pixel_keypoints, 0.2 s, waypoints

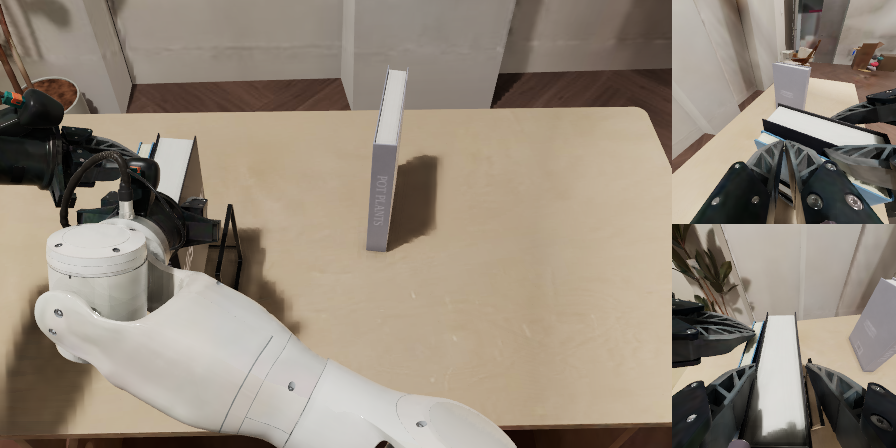R -200 -30 772, -2 -34 94, 100 8 5, 55. L -251 -74 792, 79 2 62, 40 74 -54, 0. Camera 831, 0 -61 -79

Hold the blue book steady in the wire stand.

R306515498302459499363466498 L190401504297424505293407505
